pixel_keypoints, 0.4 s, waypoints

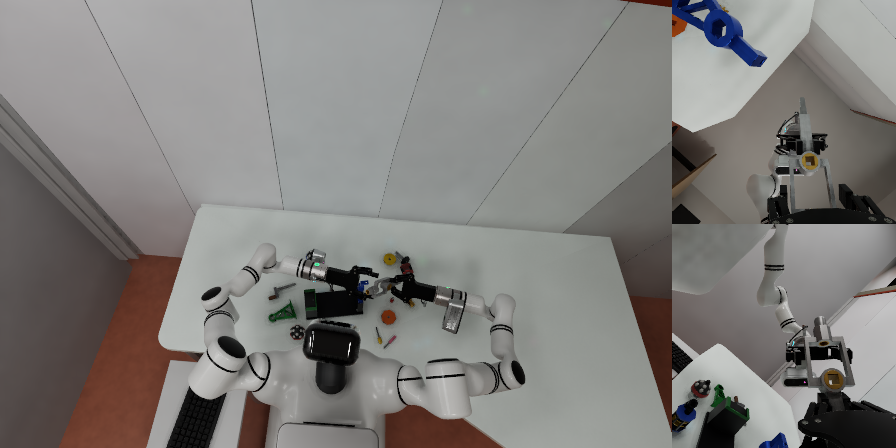R 161 179 1209, -96 -22 15, 17 -95 -27, 16. L 104 179 1172, 96 22 -15, 17 -95 -27, 61. Camera 1423, 3 -51 -86

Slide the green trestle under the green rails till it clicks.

R593603500553592498553584502 L489574502531568501526609504
